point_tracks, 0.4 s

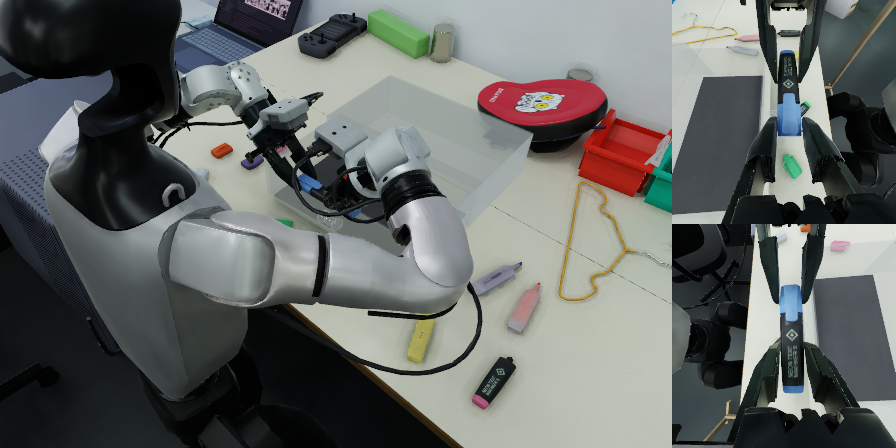R -1 -38 802, -47 27 84, 67 -51 54, 24. L -48 -67 833, 58 81 5, -67 51 -54, 25. Camera 667, 0 -71 -70
0: (380.2, 168.5, 0.701)
1: (325.0, 205.3, 0.790)
2: (345.6, 190.6, 0.814)
10: (257.0, 113.7, 0.827)
11: (293.4, 186.5, 0.821)
12: (314.1, 172.6, 0.845)

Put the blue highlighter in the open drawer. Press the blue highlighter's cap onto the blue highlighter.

0: (374.4, 169.3, 0.710)
1: (320.7, 197.5, 0.802)
2: (332.8, 189.1, 0.816)
10: (262.0, 120.9, 0.828)
11: (305.0, 188.6, 0.819)
12: (317.4, 180.1, 0.833)
